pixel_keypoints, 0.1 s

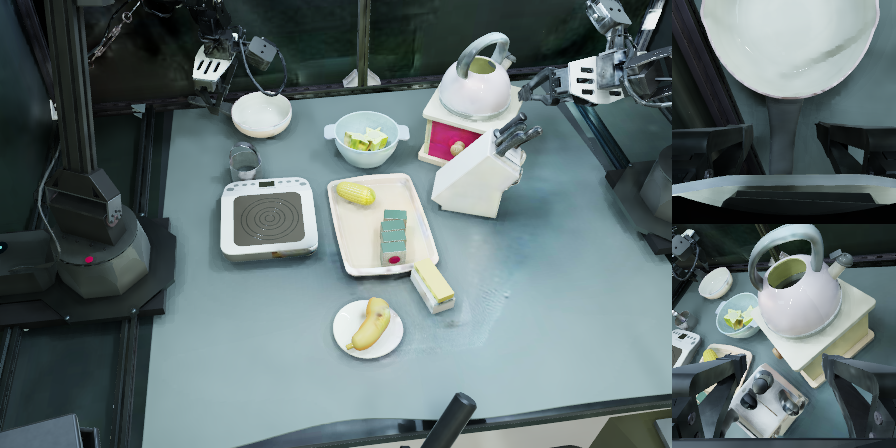R 315 -200 990, -59 -3 80, 80 -8 59, 62. L -225 -239 1235, 0 67 74, -16 73 -67, 51. Camera 786, 0 -68 -73

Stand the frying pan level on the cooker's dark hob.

R773292500684307500716310500 L377241503381337504390308501
